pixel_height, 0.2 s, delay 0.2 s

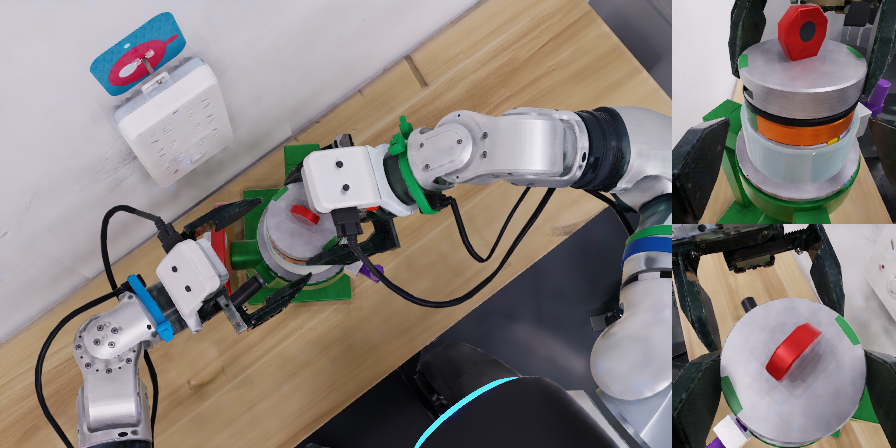R -26 783 172, -77 60 -21, -26 1 97, 71. L -57 803 152, 83 16 53, 54 0 -84, 79. Camera 1050, 0 98 21, 100 0 0

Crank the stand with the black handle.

R306219270501500502488 L223283244497485479451
